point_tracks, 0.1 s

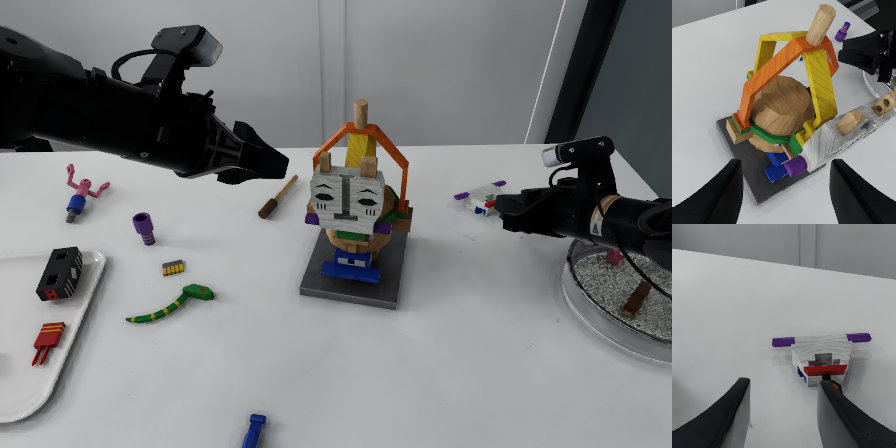R 251 -33 635, -40 -21 89, 91 -18 37, 35. L -78 -64 467, 66 13 74, 70 24 -67, 49. Camera 470, -1 -76 -65
0: (596.1, 217.4, 0.528)
1: (502.1, 203.2, 0.625)
2: (532.6, 196.7, 0.645)
10: (144.5, 126.6, 0.379)
11: (279.9, 166.0, 0.444)
12: (239.9, 155.8, 0.490)

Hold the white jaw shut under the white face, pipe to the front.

0: (600.0, 217.3, 0.542)
1: (509.1, 206.9, 0.643)
2: (538.6, 199.3, 0.660)
10: (122.5, 133.8, 0.367)
11: (265.0, 172.5, 0.433)
12: (223.7, 165.0, 0.480)
